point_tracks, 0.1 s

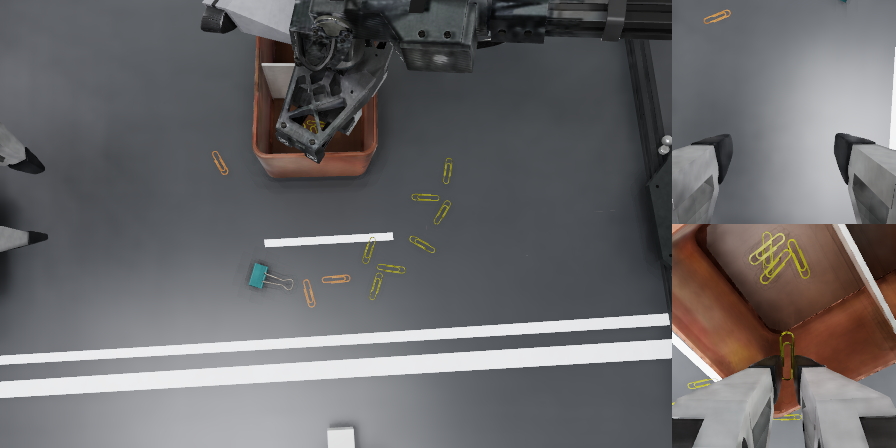R 5 -114 643, 2 21 98, 53 -83 16, 5. L -264 -20 544, 49 12 86, 14 97 -22, 56. Camera 714, 1 -21 -98
0: (338.5, 58.4, 0.525)
1: (334.0, 122.8, 0.640)
2: (347.1, 102.9, 0.645)
10: (-122.6, 174.6, 0.441)
11: (33.9, 243.7, 0.536)
12: (31.2, 159.8, 0.552)

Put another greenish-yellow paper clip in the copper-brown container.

0: (324.7, 66.0, 0.559)
1: (321.4, 123.9, 0.675)
2: (330.9, 109.0, 0.679)
10: (-122.8, 174.5, 0.441)
11: (33.6, 244.5, 0.535)
12: (31.1, 159.3, 0.552)
